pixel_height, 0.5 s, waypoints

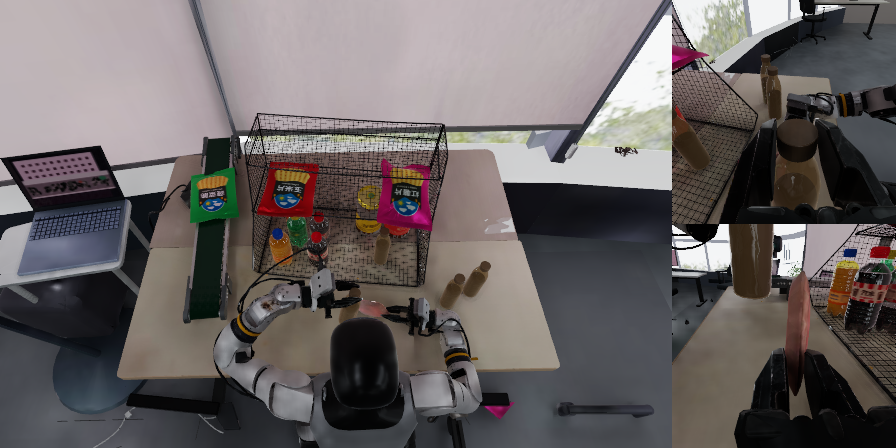R 121 1053 406, -99 2 15, 14 -5 99, 10. L 37 871 384, 97 19 15, 15 1 -99, 26. Camera 1129, -1 83 55, 100 1 0

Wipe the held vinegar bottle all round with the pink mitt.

R405318124482525507490 L359277258499463499474
